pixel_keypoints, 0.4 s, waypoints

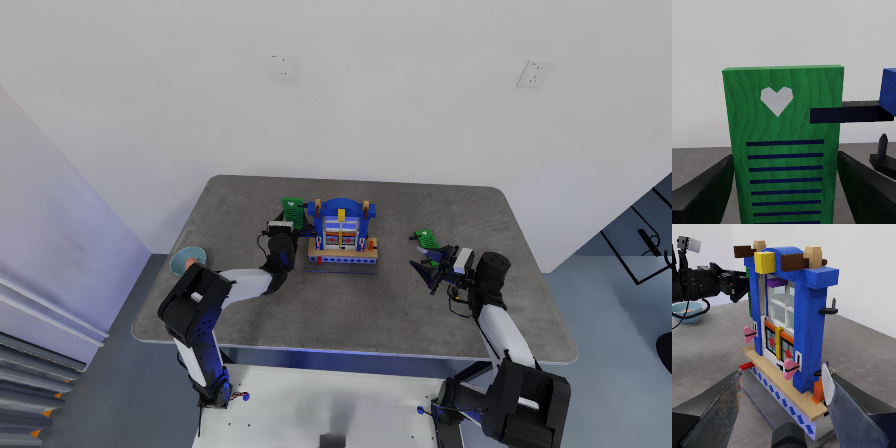R 224 90 768, -80 -37 46, 59 -60 54, 50. L -136 -29 892, 4 -76 64, 100 5 -2, 64. Camera 890, 1 -64 -77

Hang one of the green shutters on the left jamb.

R624579500575561500586537500 L452534505465489505452488505
